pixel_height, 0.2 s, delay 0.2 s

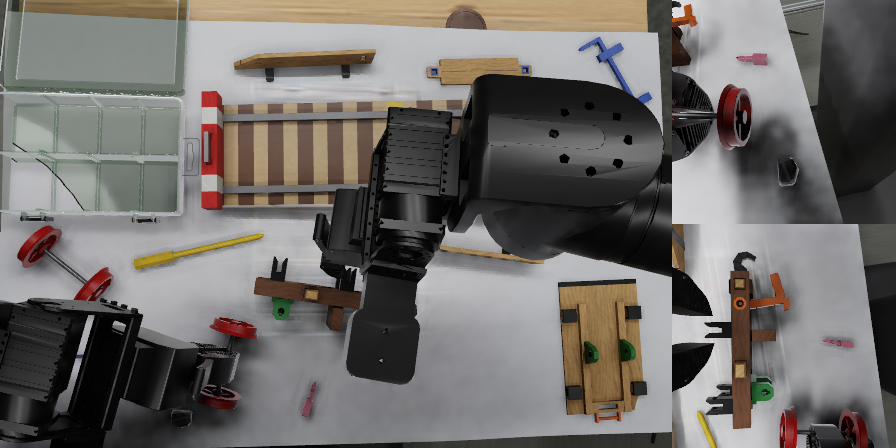R 77 606 -3, -3 97 -23, -99 0 15, 22. L -60 653 -106, 49 86 -12, -83 51 22, 5. Camera 699, 9 99 7, 100 -9 0

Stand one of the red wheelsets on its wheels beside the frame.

R355266093500500500501 L225359034500500500495
